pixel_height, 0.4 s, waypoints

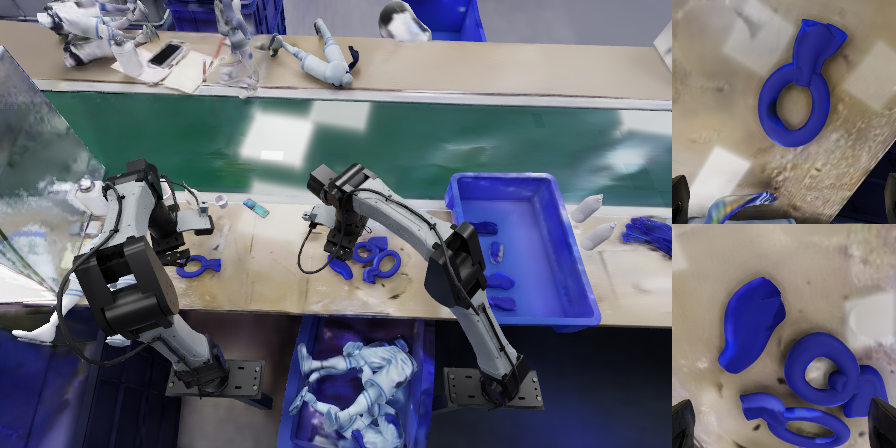R 37 823 416, 1 100 -1, 39 0 92, 86. L -369 808 399, -1 100 0, 37 1 -93, 97. Camera 922, 1 87 50, 100 -1 0

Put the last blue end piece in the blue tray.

R338244095500492501499 L179245114500500500501
